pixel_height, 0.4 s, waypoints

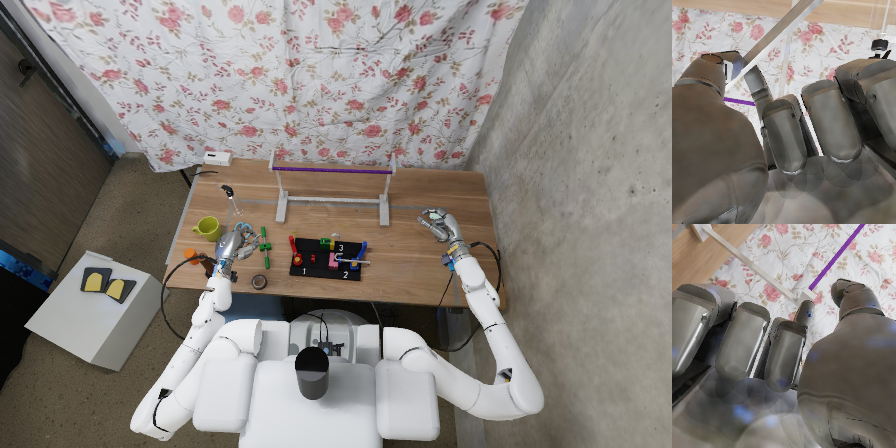R 306 1071 667, -84 28 46, -53 -30 -79, 22, tips -60 -145 235, -56 -174 235, -29 -143 139, -8 -144 135, 11 -149 126. L -286 1145 621, 49 71 50, -53 -21 82, 2, tips -56 161 215, -58 172 217, -33 154 124, -12 156 120, 8 162 113. Camera 1420, 0 86 51, 100 0 0

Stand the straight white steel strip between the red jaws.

R422216349500500500502t500500500i500501500r500500500 L296245188483520536498t500500500i500500500
